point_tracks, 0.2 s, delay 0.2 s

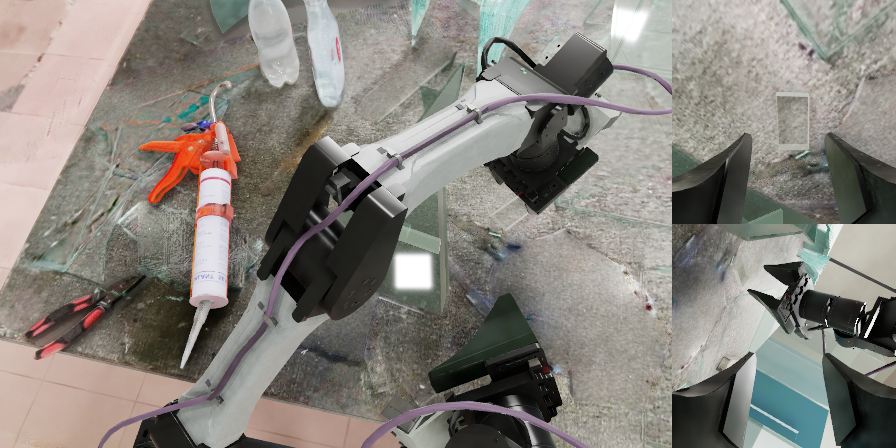R 176 103 541, -10 -60 79, -41 -70 -58, 56. L 258 -47 747, 42 22 88, 55 71 -44, 59. Camera 709, -10 -47 -88
0: (559.8, 433.3, 0.446)
1: (517.0, 346.5, 0.563)
2: (500.4, 302.6, 0.519)
10: (508.5, 163.2, 0.641)
11: (540.5, 209.9, 0.729)
12: (500.8, 171.6, 0.764)

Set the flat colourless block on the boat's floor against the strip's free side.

0: (559.7, 433.2, 0.446)
1: (517.0, 346.5, 0.563)
2: (500.3, 302.5, 0.519)
10: (510.9, 166.2, 0.635)
11: (542.9, 212.6, 0.724)
12: (501.1, 173.7, 0.759)
